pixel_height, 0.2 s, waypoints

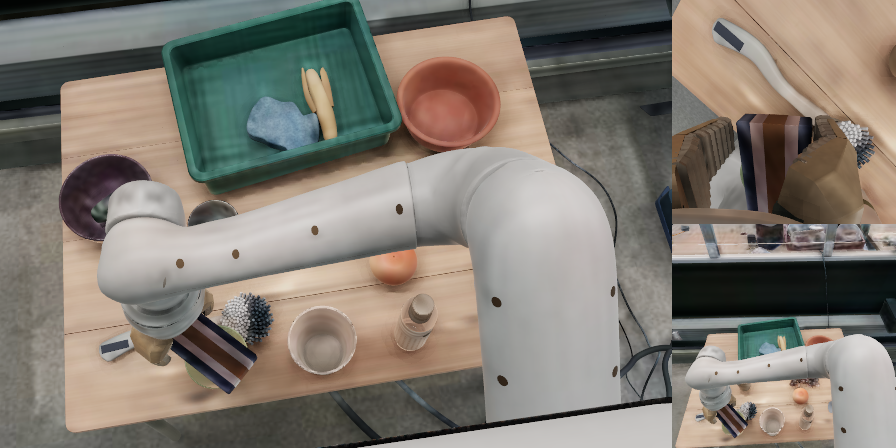R -208 989 236, -10 99 -14, 59 17 79, 99. Camera 1082, 0 93 36, 100 0 0

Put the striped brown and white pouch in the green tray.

R186326086499499501493
